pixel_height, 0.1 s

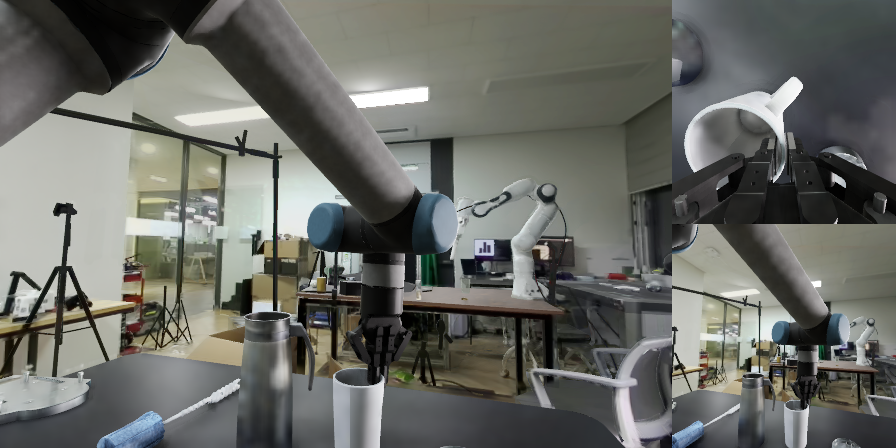R 76 219 591, -5 100 -2, 89 6 46, 8. Camera 350, 0 -8 100, 100 -1 0

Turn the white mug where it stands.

R372372131500445500492
